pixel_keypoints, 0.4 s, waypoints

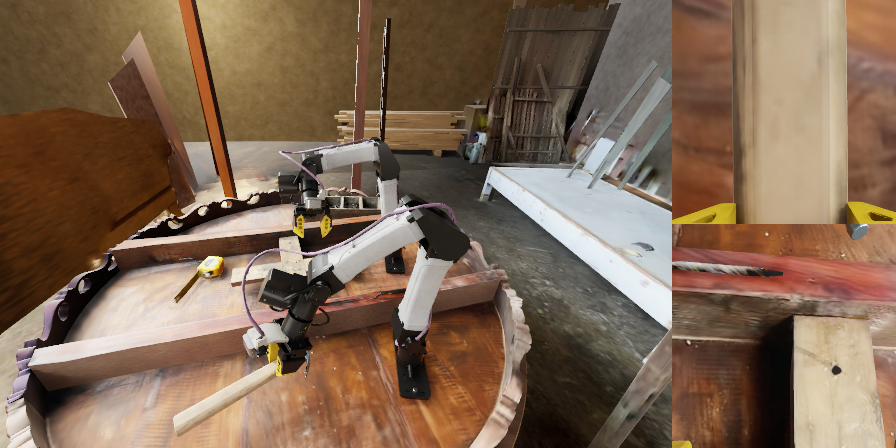R -70 29 862, 10 92 -38, -96 -1 -29, 59. L -131 314 636, -42 89 17, -57 -40 72, 31. Camera 663, 0 -88 -48

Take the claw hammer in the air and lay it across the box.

R475462499491514501462515499 L471609505443662506443672537
